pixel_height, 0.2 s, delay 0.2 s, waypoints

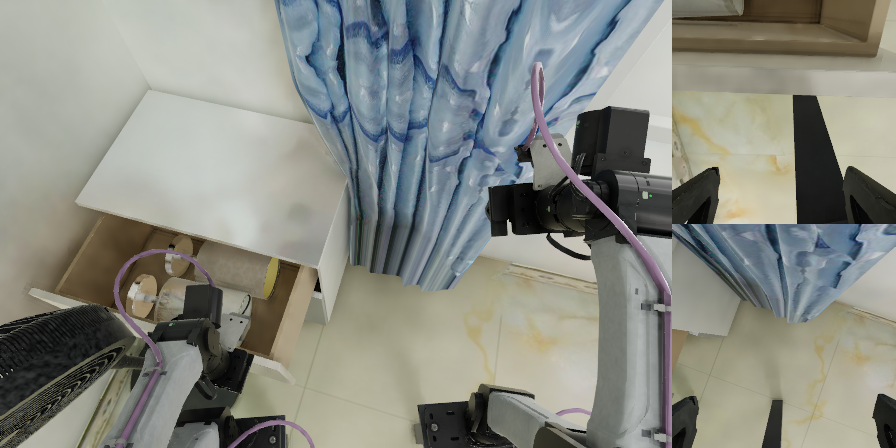R 265 546 302, -4 88 48, 100 0 8, 90. L -232 827 109, -3 100 -4, 97 2 -25, 65. Camera 1143, -2 89 45, 100 2 0

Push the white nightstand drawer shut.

R522208598 L238370256497503497499
